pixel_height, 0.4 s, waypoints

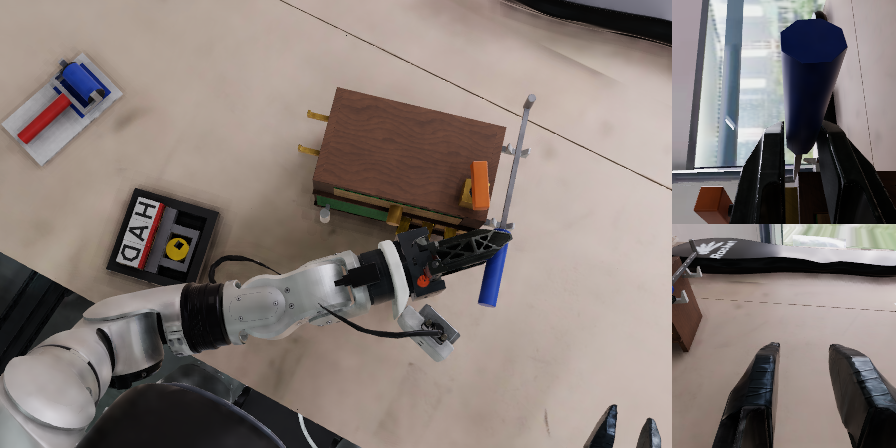R 251 691 -42, 33 21 92, 94 0 -34, 30. L 150 717 123, 96 1 28, 0 100 -3, 16. Camera 832, 0 98 19, 100 0 0

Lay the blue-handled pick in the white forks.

R628427141500500500500 L497244114503500500484
